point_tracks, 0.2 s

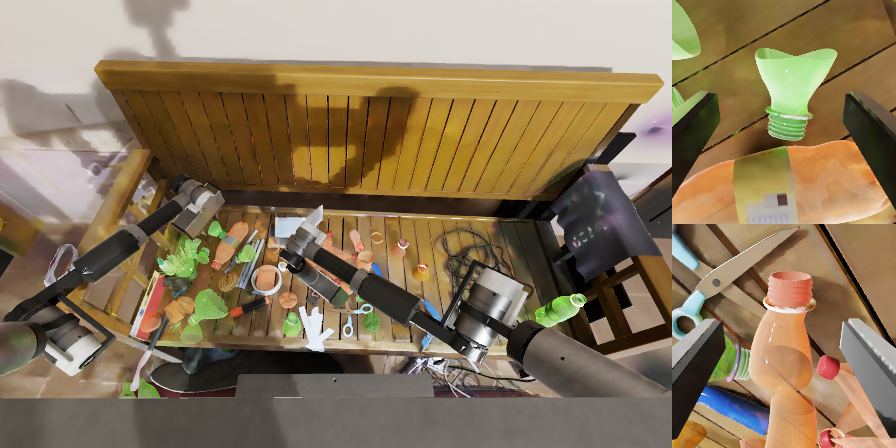R -13 197 905, 28 43 86, -75 -46 47, 48. L -400 4 1017, -14 33 93, 51 -78 35, 50. Base. Head 0 57. Camera 942, 0 -54 -84
0: (317.7, 282.0, 0.802)
1: (340.7, 300.5, 0.889)
2: (322.8, 286.9, 0.921)
10: (200.5, 211.6, 0.905)
11: (217.4, 216.7, 1.029)
12: (203.0, 234.0, 1.004)
base: (0.000, 0.000, 0.000)
head: (-0.001, 0.998)

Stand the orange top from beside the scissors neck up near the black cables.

0: (317.4, 283.9, 0.807)
1: (339.8, 302.2, 0.895)
2: (322.3, 288.9, 0.926)
10: (201.3, 211.1, 0.903)
11: (218.2, 216.2, 1.027)
12: (203.7, 233.5, 1.003)
base: (0.000, 0.000, -0.001)
